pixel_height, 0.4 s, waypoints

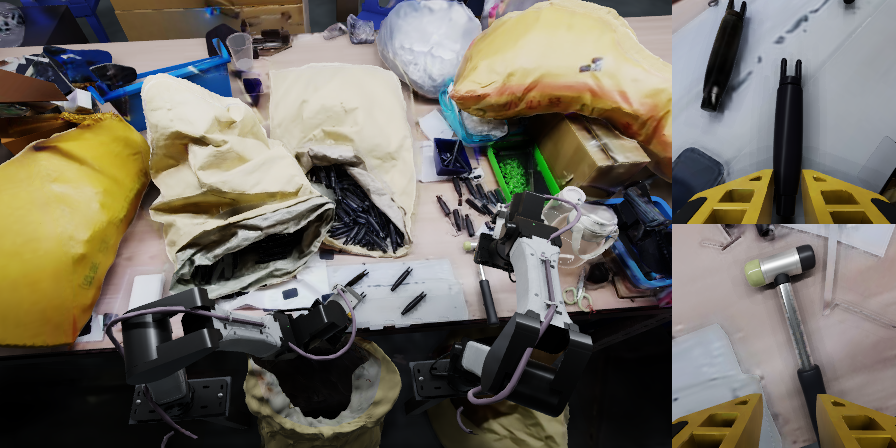R 359 800 396, 9 95 30, 96 0 -27, 26. L 16 904 298, 50 70 52, 72 0 -70, 13. Camera 922, 0 85 52, 100 0 0

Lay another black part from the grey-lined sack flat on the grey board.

R490258121500500500499 L346312021502502500487
